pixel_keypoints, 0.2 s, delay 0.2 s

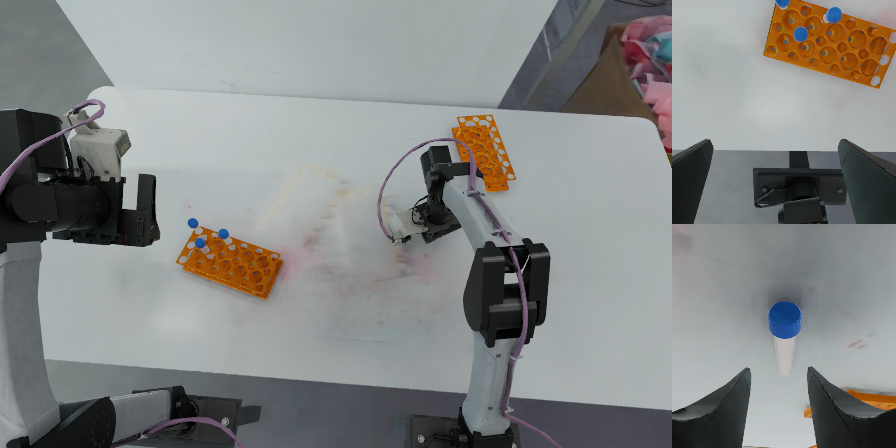R 271 -3 906, 14 38 91, -38 -83 41, 40. L -329 8 585, 1 -5 100, 100 9 0, 87. Camera 854, 1 -44 -90

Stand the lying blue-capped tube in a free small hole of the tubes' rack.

R615471524614519520600485522 L238517500326512500259503500
